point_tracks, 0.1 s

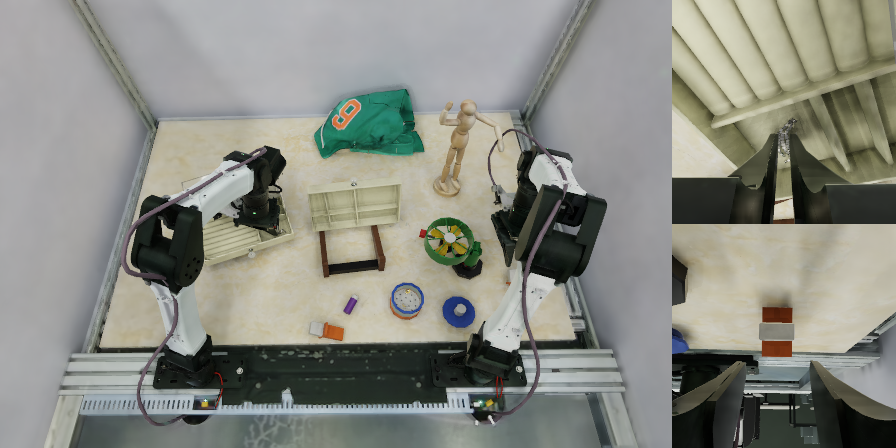R 428 82 958, 5 75 66, 100 -8 2, 47. L -163 16 1031, -13 48 86, 6 -87 50, 8. Camera 952, -3 -50 -87
0: (531.9, 220.5, 0.878)
1: (503.9, 260.2, 0.957)
2: (532.2, 257.8, 0.958)
10: (271.4, 205.3, 0.927)
11: (272.4, 225.4, 1.038)
12: (270.8, 235.0, 1.024)

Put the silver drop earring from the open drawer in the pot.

0: (531.9, 220.5, 0.878)
1: (503.8, 260.2, 0.957)
2: (532.4, 257.8, 0.958)
10: (270.0, 201.0, 0.912)
11: (270.4, 223.7, 1.020)
12: (269.3, 230.6, 1.010)
